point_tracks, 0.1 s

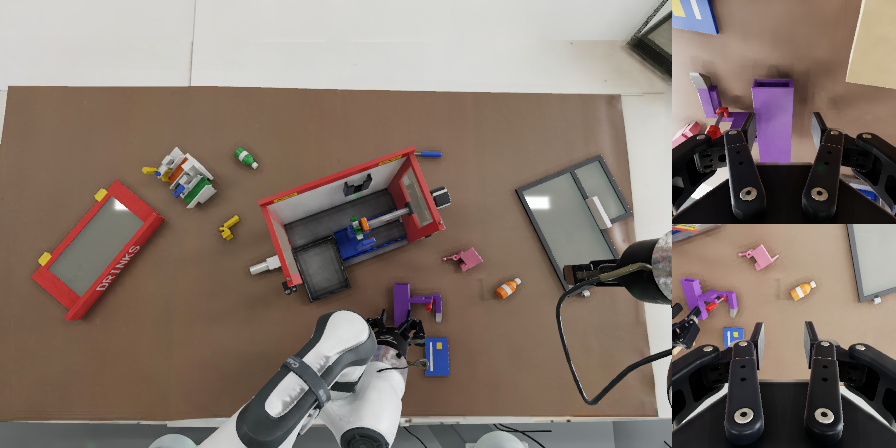R 369 74 553, -2 15 99, 100 -6 3, 36. L 138 207 841, 28 -32 90, -95 4 31, 54. Camera 890, 2 -14 -99
0: (651.6, 271.3, 0.435)
1: (564.3, 274.4, 0.553)
2: (600.5, 271.9, 0.554)
10: (388.5, 347.7, 0.733)
11: (380.7, 314.2, 0.852)
12: (413.1, 315.4, 0.829)

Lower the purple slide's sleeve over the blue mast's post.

0: (651.4, 271.1, 0.435)
1: (564.1, 274.2, 0.553)
2: (600.3, 271.7, 0.555)
10: (393.6, 342.6, 0.744)
11: (385.6, 310.1, 0.863)
12: (417.7, 311.5, 0.840)
